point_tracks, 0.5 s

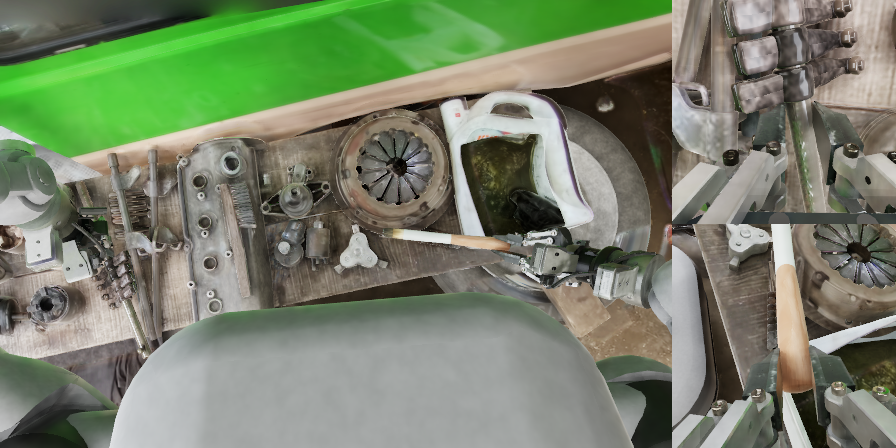R 260 33 1007, -64 -18 75, 9 -98 -15, 20. L -394 55 1084, 9 35 93, -96 27 -1, 18. Camera 1120, 0 -15 -99
0: (566.2, 260.7, 0.917)
1: (496.1, 256.5, 1.010)
2: (499.4, 232.0, 1.004)
10: (74.6, 232.2, 0.972)
11: (97.1, 258.7, 1.084)
12: (118.3, 252.8, 1.084)

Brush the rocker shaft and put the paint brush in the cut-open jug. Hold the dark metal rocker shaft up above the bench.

0: (566.3, 260.5, 0.917)
1: (497.0, 250.3, 1.008)
2: (498.6, 238.1, 1.005)
10: (67.4, 231.5, 0.944)
11: (96.2, 257.5, 1.055)
12: (107.7, 254.4, 1.056)
